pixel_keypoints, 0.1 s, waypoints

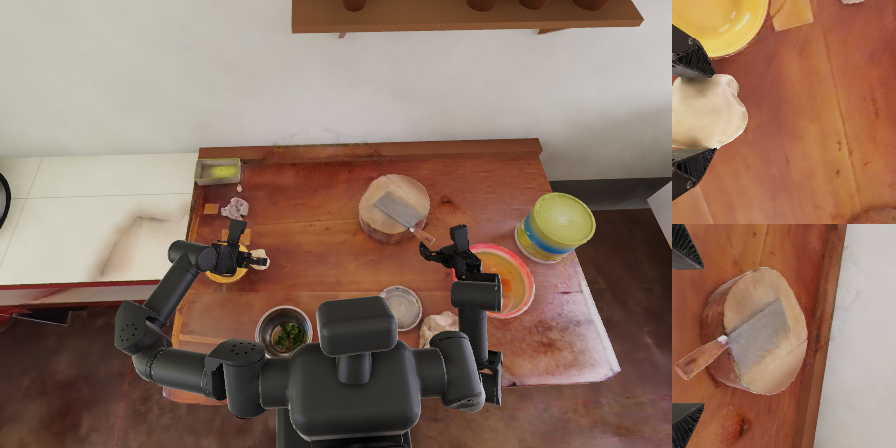R 340 44 1337, -26 -39 88, 95 -29 15, 108. L -284 128 1407, 29 11 95, 94 16 -31, 62. Camera 1472, 1 -48 -88

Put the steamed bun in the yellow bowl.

L392549505417552508400548504
